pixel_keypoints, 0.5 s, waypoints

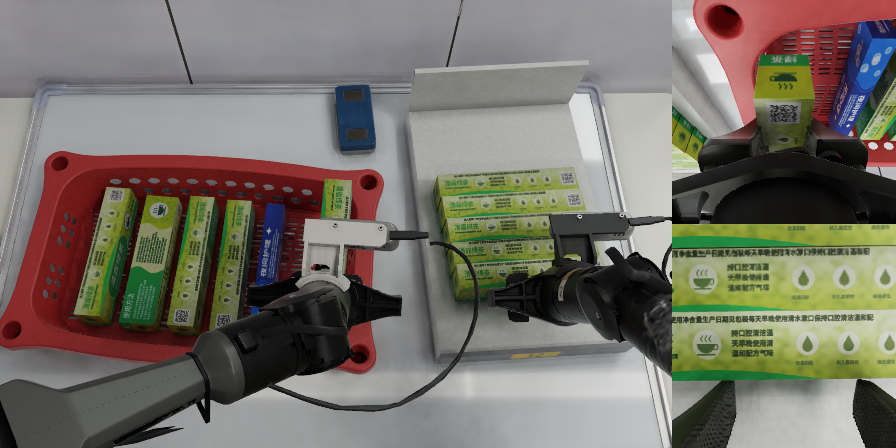R 253 87 817, -1 11 99, 100 -3 2, 65. L -8 77 781, 6 -5 100, -100 -7 5, 26. Camera 868, 0 -43 -90

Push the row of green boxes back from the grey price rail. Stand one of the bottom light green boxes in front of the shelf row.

R718516461651545467726554460 L562664462551613466576616465
